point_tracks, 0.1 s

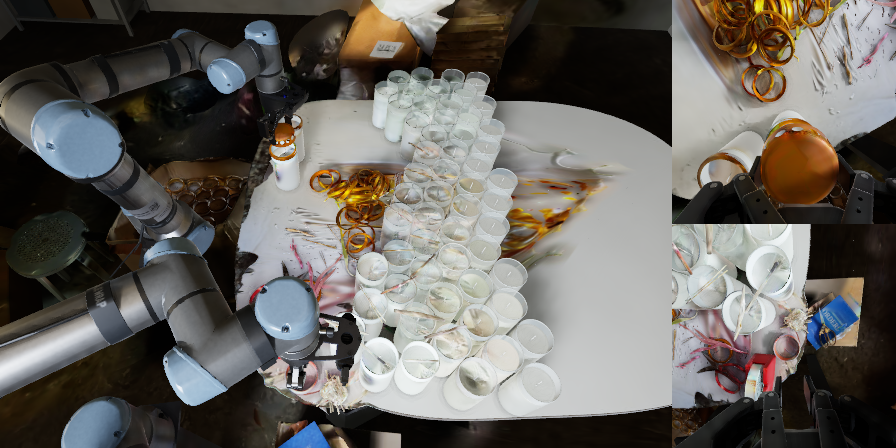R -64 249 761, -2 49 87, -8 87 -49, 28. L -161 -262 1190, 4 60 80, -52 70 -49, 79. Camera 1040, 0 -57 -82
0: (297.9, 341.4, 0.656)
1: (303.5, 343.3, 0.772)
2: (300.5, 369.6, 0.749)
10: (274.7, 100.8, 1.094)
11: (271.2, 145.2, 1.166)
12: (291.0, 125.5, 1.215)

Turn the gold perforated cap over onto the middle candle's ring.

0: (282.6, 383.8, 0.629)
1: (291.9, 385.4, 0.741)
2: (287.7, 414.1, 0.714)
10: (276.3, 103.9, 1.100)
11: (273.5, 145.3, 1.178)
12: (289.0, 129.1, 1.217)
